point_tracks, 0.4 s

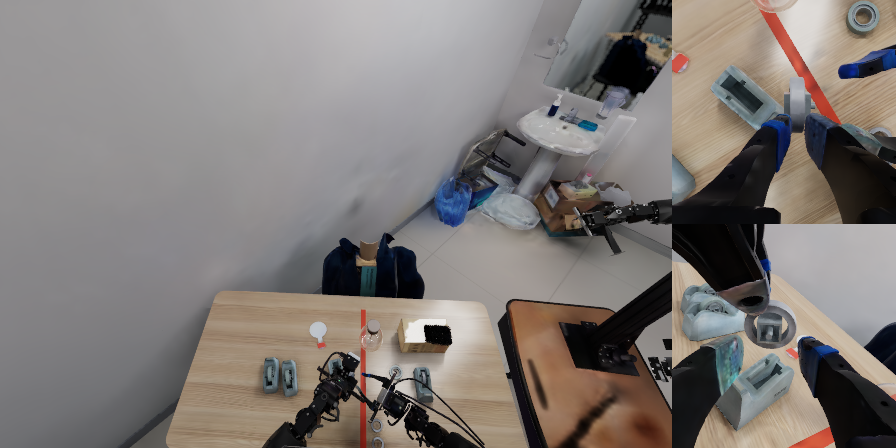R 78 506 1043, -83 -41 38, 54 -77 34, 34. L 42 493 1038, 33 19 93, 83 41 -38, 9. Camera 1278, -1 -69 -73
0: (393.4, 403.5, 0.998)
1: (355.9, 388.3, 1.034)
2: (364.4, 372.7, 1.052)
10: (337.1, 387.5, 0.927)
11: (353.0, 379.7, 1.033)
12: (345.3, 374.3, 1.044)

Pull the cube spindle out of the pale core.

0: (393.1, 403.5, 0.999)
1: (355.6, 388.4, 1.035)
2: (364.1, 372.9, 1.054)
10: (337.4, 387.4, 0.927)
11: (352.2, 378.6, 1.034)
12: (347.0, 374.9, 1.042)
